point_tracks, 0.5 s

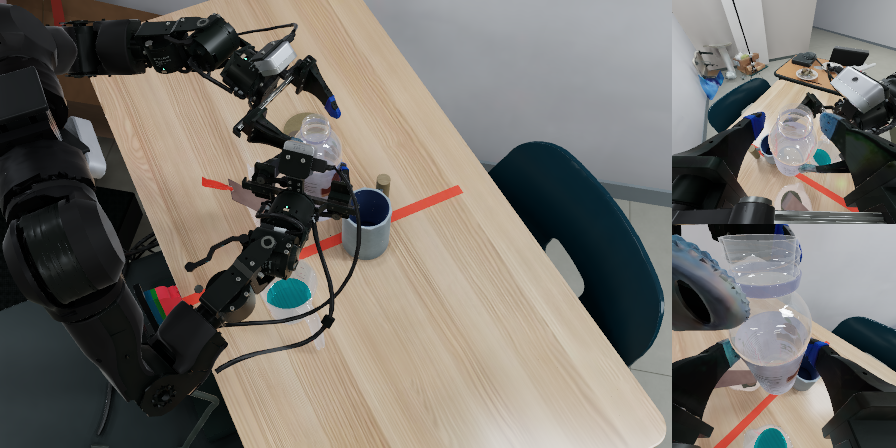R -28 -92 1103, 28 -66 70, 96 24 -15, 72. L -22 -129 1042, 77 63 -8, -60 69 -40, 69. Camera 1145, 0 -52 -85
0: (290.9, 213.9, 1.019)
1: (287.2, 154.1, 1.110)
2: (347.0, 168.2, 1.096)
10: (254.1, 78.0, 1.052)
11: (300.3, 151.9, 1.024)
12: (339.5, 111.0, 1.060)

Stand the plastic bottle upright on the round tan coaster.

0: (290.9, 213.8, 1.019)
1: (300.7, 157.1, 1.107)
2: (333.5, 164.9, 1.099)
10: (253.6, 77.7, 1.050)
11: (315.3, 135.4, 1.036)
12: (324.1, 126.3, 1.045)
